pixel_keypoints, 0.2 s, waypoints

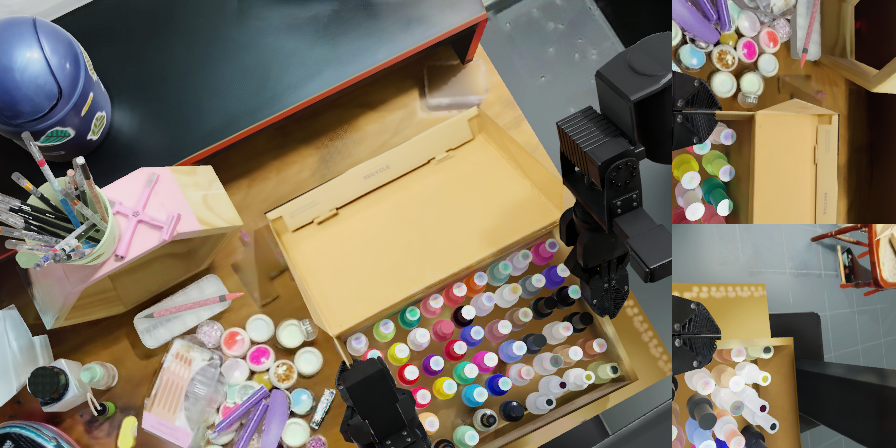R 323 102 1106, 24 71 66, -92 38 -8, 2. L 19 177 1090, -30 -37 88, 88 -47 10, 3. Camera 1203, 0 -21 -98

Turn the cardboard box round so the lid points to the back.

R758523501771622500759630500 L553818498524729499511739499
